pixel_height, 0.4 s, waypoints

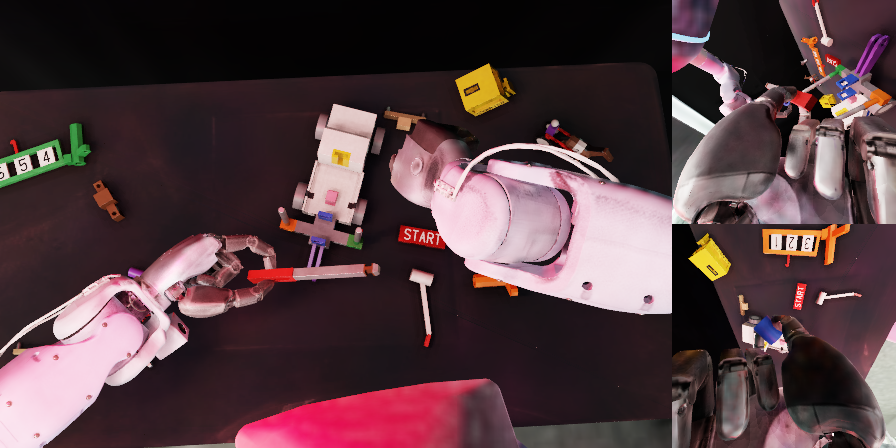R 129 727 217, 34 88 32, 65 2 -76, 24, tips -51 -72 198, -47 -105 199, -28 -75 101, -8 -76 93, 11 -84 84. L -86 778 93, 91 39 -13, 3 26 96, 10, tips -44 86 191, -43 104 190, -28 79 97, -7 80 91, 12 87 82. Camera 946, 0 98 20, 100 0 0

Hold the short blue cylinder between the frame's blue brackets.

R423171232500494500476 L272280162494496496490t500500500i500500500m500500500r500500500
